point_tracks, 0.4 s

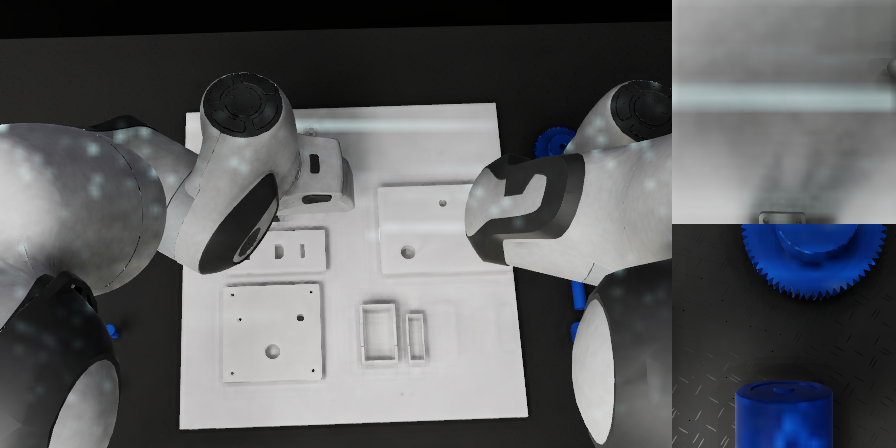R 265 -6 1024, -1 32 95, 100 -4 2, 31. L -80 -13 1042, 0 33 95, 100 -5 1, 8. Camera 1006, 0 -33 -95
0: (596.7, 181.1, 0.910)
1: (544.7, 219.8, 1.023)
2: (589.2, 217.9, 1.024)
10: (259.2, 174.4, 0.929)
11: (280.1, 212.6, 1.042)
12: (255.9, 213.9, 1.042)

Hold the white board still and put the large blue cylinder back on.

0: (542.5, 230.7, 0.863)
1: (497.9, 266.7, 0.976)
2: (538.5, 265.2, 0.977)
10: (257.4, 175.1, 0.930)
11: (275.6, 213.4, 1.044)
12: (257.2, 214.3, 1.044)
